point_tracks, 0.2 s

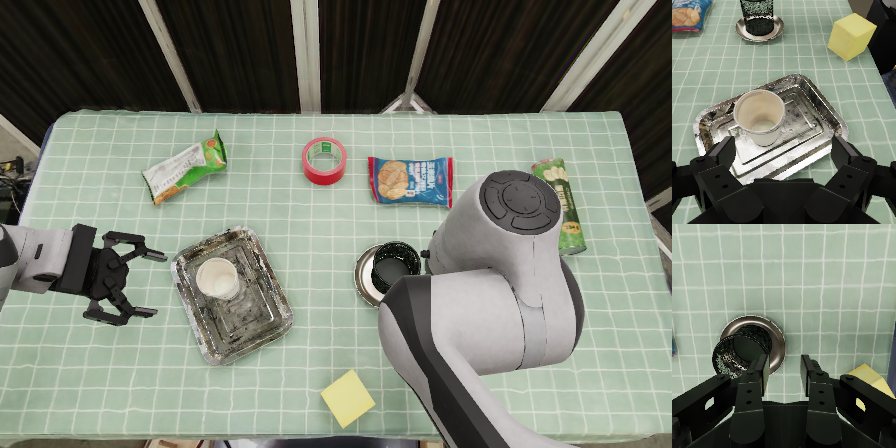R 155 99 672, -1 36 93, -2 93 -36, 30. L -304 104 721, 70 29 66, -3 93 -37, 85. Camera 870, 1 -37 -93
0: (454.1, 265.7, 0.560)
1: (432.5, 271.2, 0.681)
2: (434.5, 302.0, 0.663)
10: (79.8, 269.7, 0.642)
11: (151.1, 316.0, 0.701)
12: (162.6, 255.4, 0.740)

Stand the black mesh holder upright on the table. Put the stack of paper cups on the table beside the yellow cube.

0: (439.6, 260.1, 0.579)
1: (420.9, 266.7, 0.700)
2: (422.8, 296.6, 0.681)
10: (84.6, 265.7, 0.680)
11: (156.0, 307.8, 0.729)
12: (166.0, 249.6, 0.767)
